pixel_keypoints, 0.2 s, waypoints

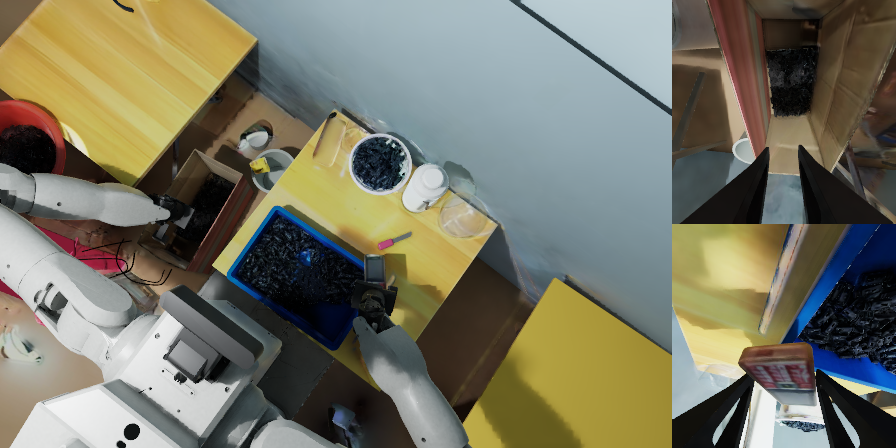R 106 170 1345, 14 -22 97, -97 -21 10, 63. L -476 -35 1595, 5 3 100, -88 -47 6, 30. Camera 1962, 1 -15 -99

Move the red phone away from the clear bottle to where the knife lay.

R542643498557621499534613498 L336480500343477500358490500
